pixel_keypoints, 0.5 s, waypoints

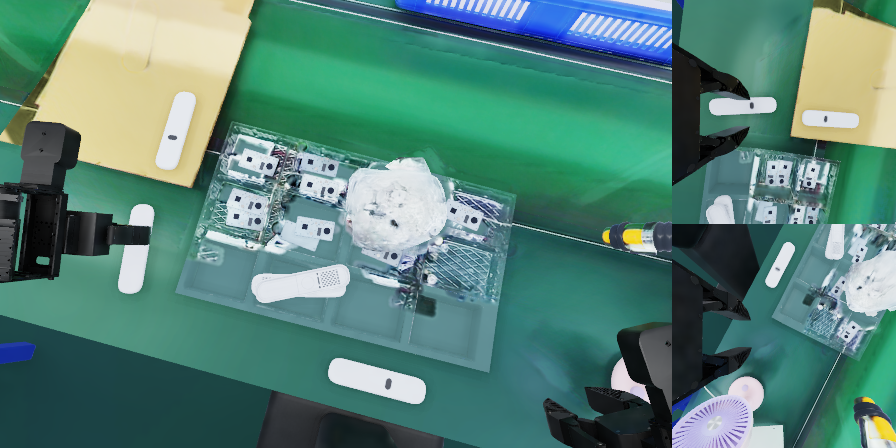R 296 226 513, -5 11 99, 97 -22 8, 49. L -323 14 638, 7 3 100, 99 9 -8, 48. Camera 692, 1 -27 -96

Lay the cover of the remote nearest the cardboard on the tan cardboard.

R823829510718776510773761507 L242518515310526515271523509
